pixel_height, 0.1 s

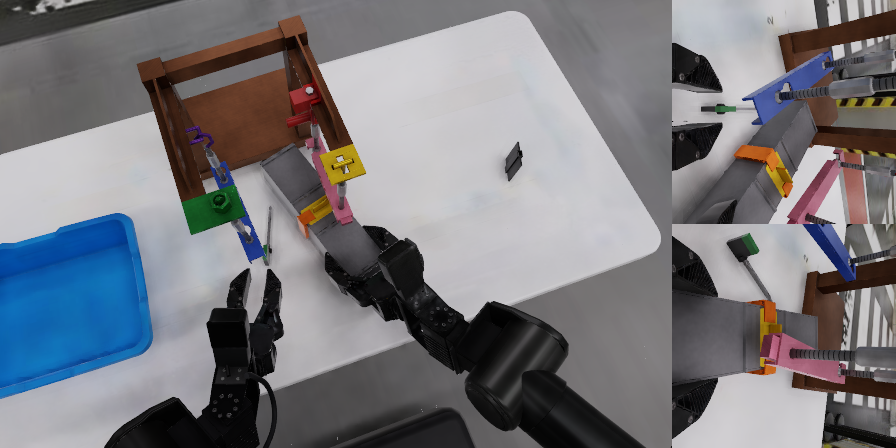R 20 767 249, -52 51 69, 80 1 60, 72. L -123 741 183, 1 50 87, 100 0 -1, 27. Camera 817, 0 94 35, 100 0 0

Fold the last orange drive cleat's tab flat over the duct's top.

R346244050501500500458 L259279076500500500499
